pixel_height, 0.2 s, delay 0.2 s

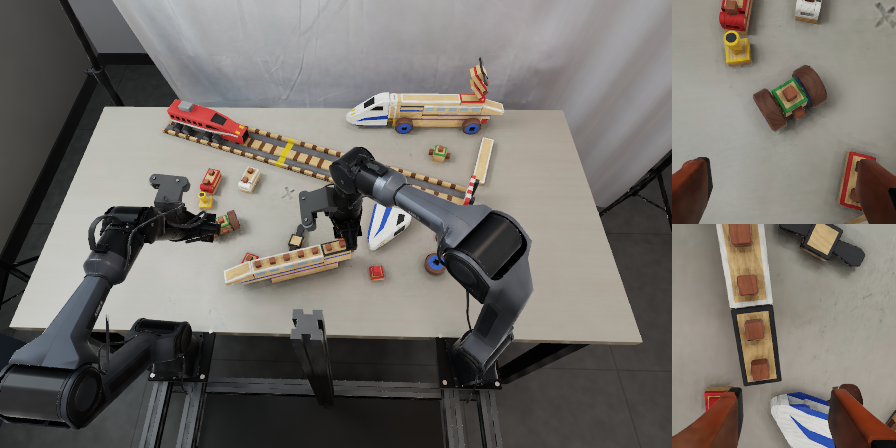R 0 761 439, -8 99 8, -13 -9 99, 51. L -311 738 432, 7 86 50, 99 0 -14, 82. Camera 903, -1 86 50, 100 2 0

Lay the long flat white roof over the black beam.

R353189211521528520501 L194224165500500500501
